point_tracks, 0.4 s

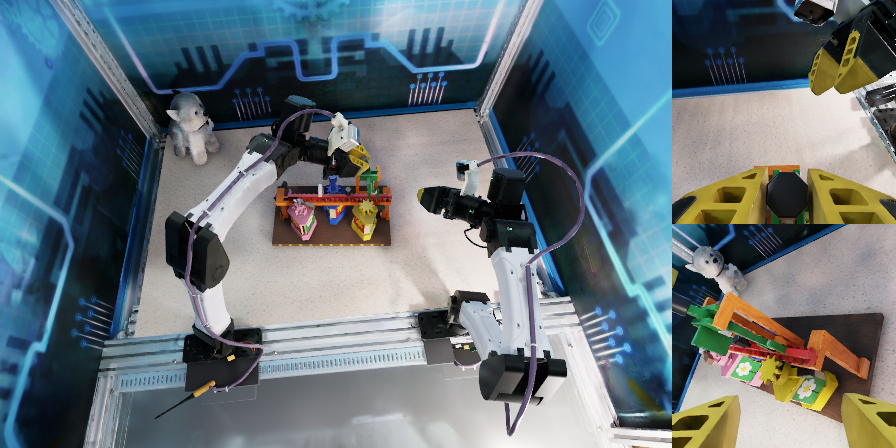R 216 -68 846, -65 -35 68, 72 1 69, 49. L 64 -141 829, 95 17 26, -3 89 -46, 17. Camera 982, -2 -47 -89
0: (475.4, 211.5, 0.765)
1: (420.3, 194.0, 0.822)
2: (436.3, 195.8, 0.870)
10: (313.2, 150.5, 0.798)
11: (364.1, 168.7, 0.820)
12: (364.1, 155.5, 0.837)

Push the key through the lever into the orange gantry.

10: (307.0, 152.4, 0.802)
11: (357.3, 170.4, 0.828)
12: (357.0, 158.4, 0.845)
